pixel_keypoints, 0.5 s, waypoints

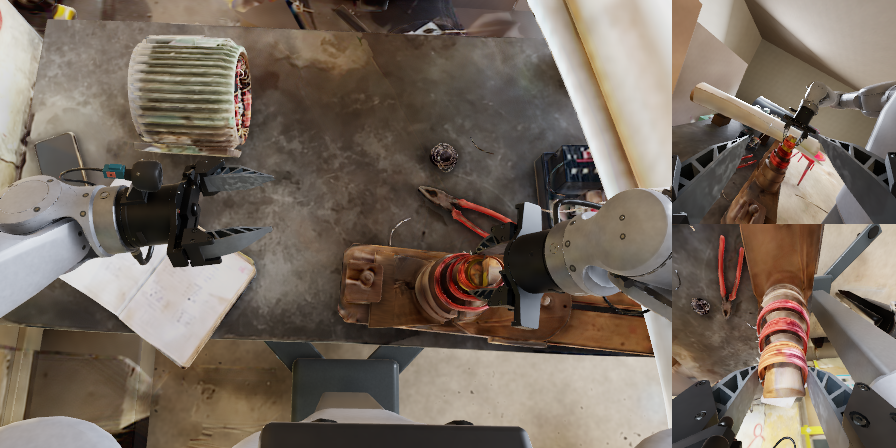R 178 62 674, -42 21 88, -12 95 -28, 43. L -80 -19 598, 99 -11 -2, 7 71 -70, 82. Camera 904, 0 -25 -97

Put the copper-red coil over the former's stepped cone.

R709555515639544512637610514 L325493500428527497430430503
